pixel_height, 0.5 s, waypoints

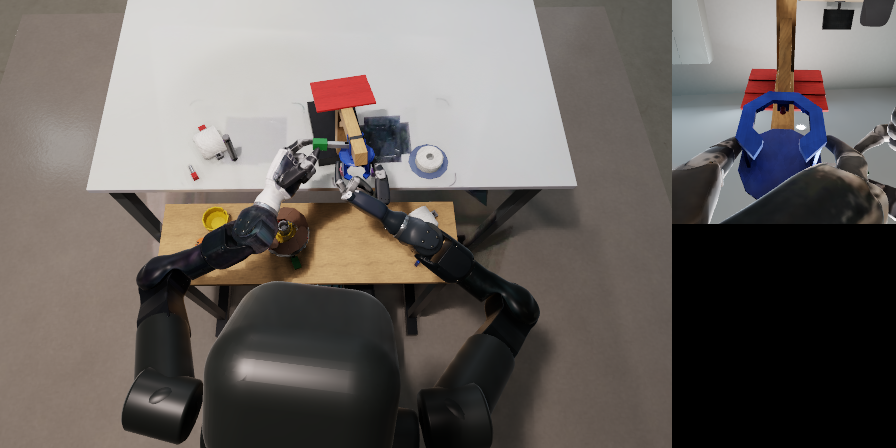R 45 831 475, -15 -21 97, -99 1 -15, 63, tips 0 76 171, 6 153 175, -6 102 117, -26 105 118, -44 107 116. L -33 781 486, 80 -49 35, -20 34 92, 17, tips -6 85 180, -5 127 183, 9 98 122, 27 101 123, 45 104 119. Camera 1085, 0 93 37, 100 0 0

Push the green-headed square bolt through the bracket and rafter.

R356163252499499500507t500499500i500500500r500500500 L325145301500499500483t500500500i500500500
